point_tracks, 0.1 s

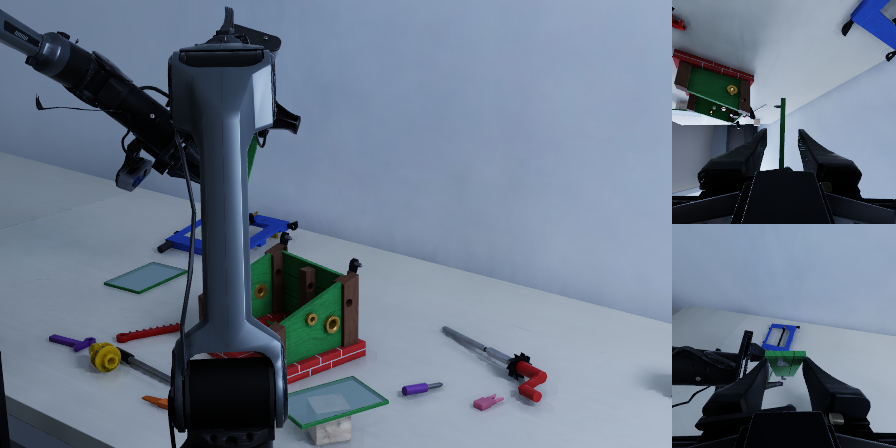R -125 -139 1451, 1 22 98, 94 32 -8, 45. L -165 -71 1509, 79 60 9, 21 -41 89, 43. Camera 577, 0 -95 -31
0: (235.1, 91.7, 1.333)
1: (221.7, 114.3, 1.453)
2: (266.7, 129.2, 1.448)
10: (150.7, 122.3, 1.498)
11: (226.2, 165.9, 1.537)
12: (212.5, 182.5, 1.481)

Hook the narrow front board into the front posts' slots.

0: (235.1, 91.7, 1.333)
1: (237.2, 119.4, 1.451)
2: (251.0, 124.0, 1.450)
10: (151.0, 122.1, 1.498)
11: (226.1, 166.5, 1.533)
12: (213.2, 181.6, 1.482)
